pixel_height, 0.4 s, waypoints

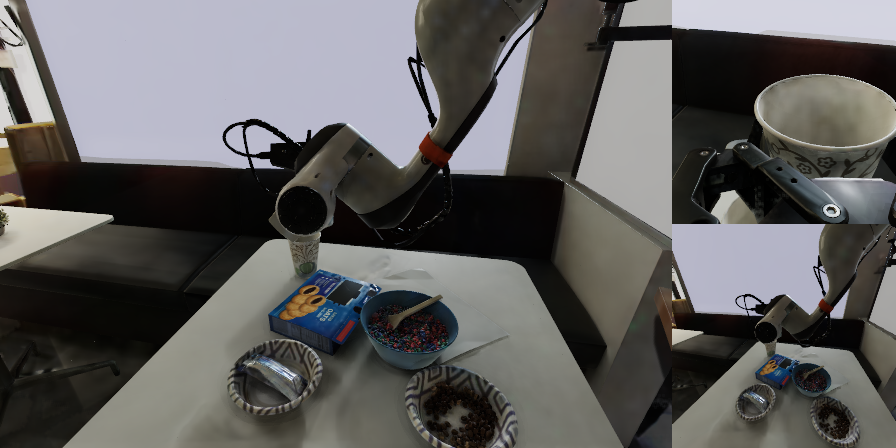R -47 228 746, 0 21 98, 100 0 0, 83. Camera 466, -1 39 92, 100 2 0

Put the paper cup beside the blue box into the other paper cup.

R302197217499499499499
